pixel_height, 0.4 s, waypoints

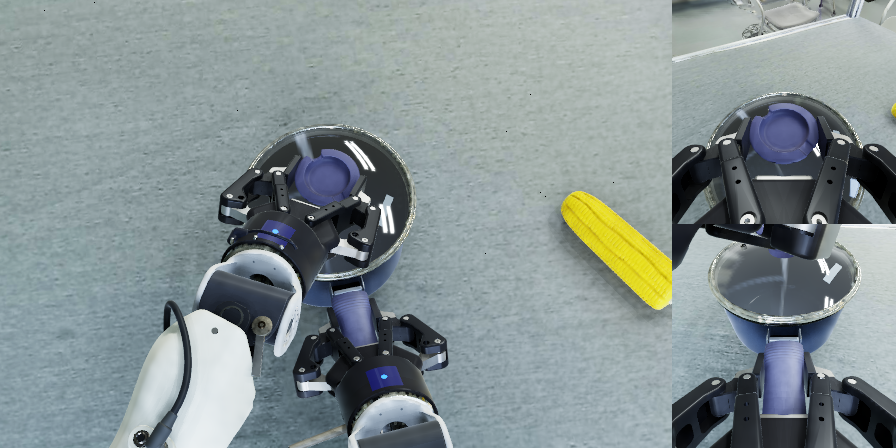R 17 881 356, -17 57 80, 98 0 21, 37. L -8 813 470, 31 45 84, 94 0 -35, 62. Camera 974, 0 89 46, 100 0 0

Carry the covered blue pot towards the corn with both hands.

R354328071499500500463 L330190139499500500494
